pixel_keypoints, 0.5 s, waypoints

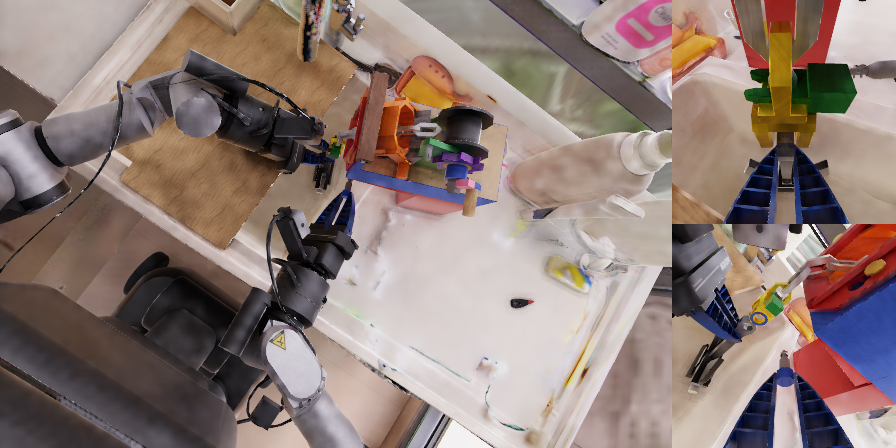R 18 -43 689, 39 -81 43, 79 5 -61, 16. L -17 -137 760, 76 21 62, -17 98 -13, 12. Camera 743, 15 -8 -98

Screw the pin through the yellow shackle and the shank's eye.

R468539524493455501500455513 L442367500492406501492392499
